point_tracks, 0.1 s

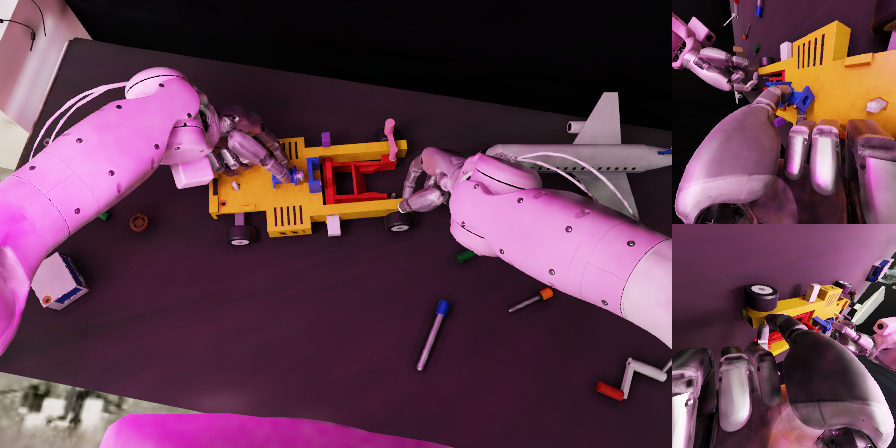R 106 -38 795, -43 42 80, -39 71 -59, 4, tips -41 -90 193, -40 -99 191, -26 -78 97, -6 -81 91, 13 -87 80. L -77 -75 790, 62 68 38, -18 -35 92, 18, tips -47 85 191, -48 112 192, -28 80 95, -8 83 91, 11 89 80. Camera 802, 0 -30 -95
0: (450.2, 159.8, 0.700)
1: (405.9, 194.5, 0.803)
2: (401.0, 205.0, 0.788)
3: (-0.041, -0.090, 0.193)
4: (-0.040, -0.099, 0.191)
5: (-0.026, -0.078, 0.097)
6: (-0.006, -0.081, 0.091)
7: (0.013, -0.087, 0.080)
10: (233.2, 117.2, 0.745)
11: (285.9, 172.8, 0.808)
12: (288.1, 179.2, 0.773)
13: (-0.047, 0.085, 0.191)
14: (-0.048, 0.112, 0.192)
15: (-0.028, 0.080, 0.095)
16: (-0.008, 0.083, 0.091)
17: (0.011, 0.089, 0.080)

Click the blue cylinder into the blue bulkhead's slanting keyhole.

0: (450.0, 160.2, 0.701)
1: (405.8, 194.8, 0.804)
2: (401.0, 205.3, 0.790)
4: (-0.040, -0.099, 0.192)
10: (233.1, 117.1, 0.745)
11: (286.3, 174.2, 0.800)
12: (287.4, 177.6, 0.781)
14: (-0.048, 0.113, 0.192)
16: (-0.009, 0.083, 0.091)
